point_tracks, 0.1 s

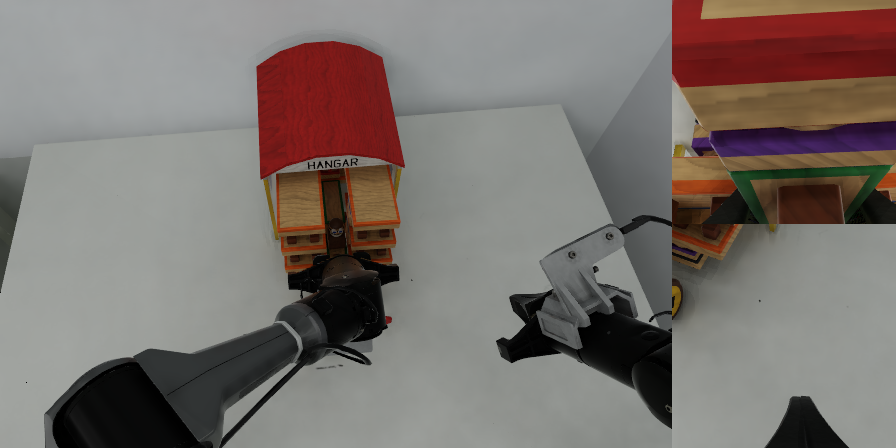R 218 97 620, -28 -10 96, 90 -38 22, 0. L 6 60 762, -6 -11 99, -100 7 -5, 31. Camera 772, 0 -51 -86
0: (598.1, 338.3, 0.506)
1: (514.3, 310.3, 0.618)
2: (528.3, 303.2, 0.623)
10: (346.7, 284.4, 0.643)
11: (322.1, 267.2, 0.760)
12: (357.5, 264.5, 0.763)

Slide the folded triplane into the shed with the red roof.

10: (345.2, 261.4, 0.652)
11: (332.5, 246.6, 0.771)
12: (346.1, 245.4, 0.772)
